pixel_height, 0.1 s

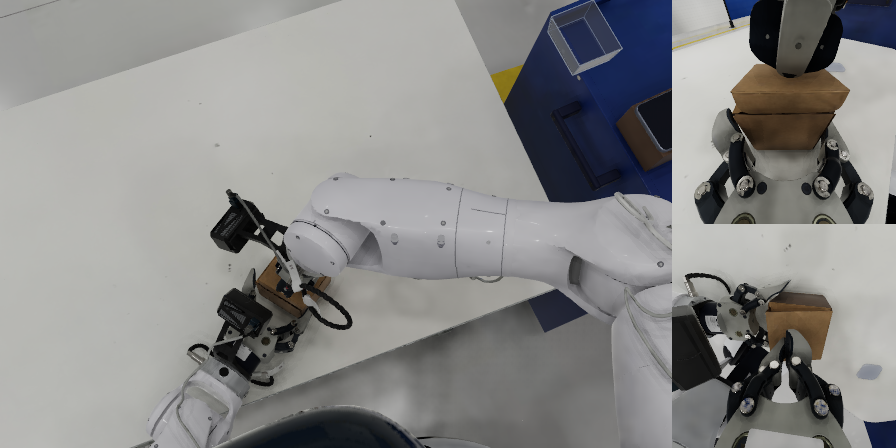R -63 1021 206, -25 97 -7, 52 20 83, 0. L -73 1085 203, 54 17 83, 84 0 -54, 97. Camera 1126, 0 96 27, 100 0 0

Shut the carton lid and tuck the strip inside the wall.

R291283098500500500500 L288290041500500500491
